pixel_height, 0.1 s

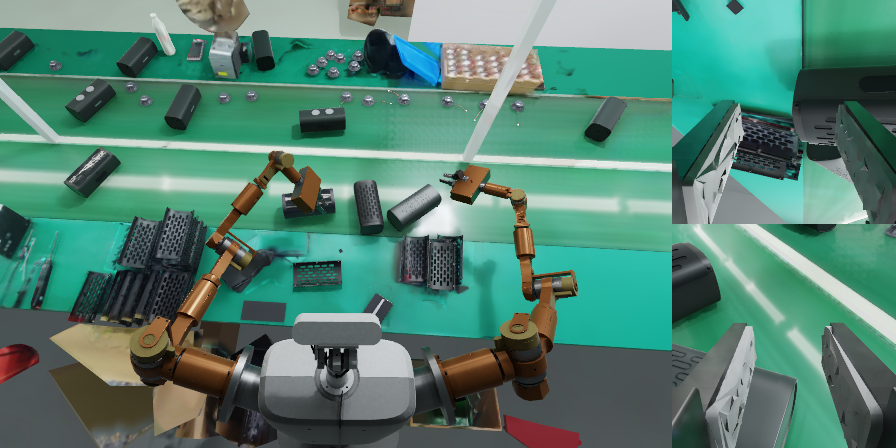R 420 1223 831, -73 41 55, 60 -1 80, 22. L -59 1224 701, 55 81 -23, 15 17 97, 32. Camera 1410, -1 89 46, 100 1 0

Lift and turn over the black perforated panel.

R444179185500500500501 L318206219482502477499
